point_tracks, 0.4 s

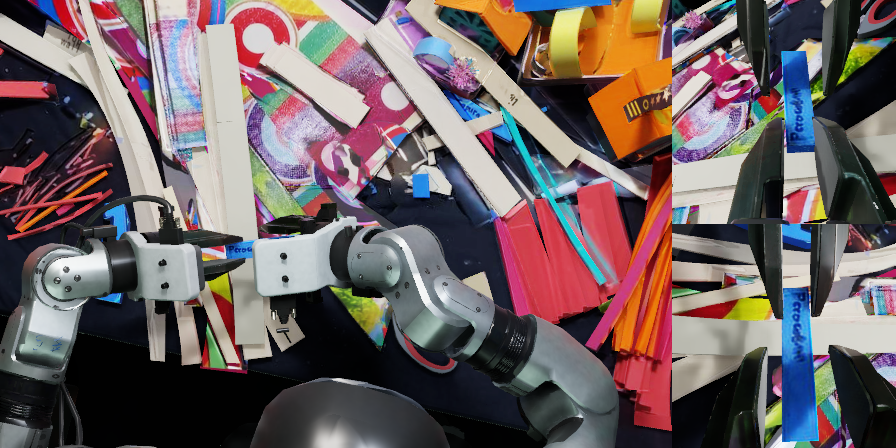R -65 24 866, -72 -4 70, -5 -99 -11, 33. L -102 28 866, 85 -10 52, 5 99 12, 15. Camera 953, 0 -20 -98
0: (359.9, 255.9, 0.783)
1: (272.3, 274.4, 0.869)
2: (269.3, 221.3, 0.864)
10: (114.4, 267.2, 0.804)
11: (234.2, 269.3, 0.868)
12: (232.0, 234.1, 0.864)

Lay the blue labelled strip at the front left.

0: (378.0, 260.6, 0.778)
1: (284.2, 275.4, 0.861)
2: (282.6, 220.7, 0.854)
10: (99.2, 270.0, 0.801)
11: (219.9, 263.8, 0.864)
12: (218.6, 243.8, 0.862)
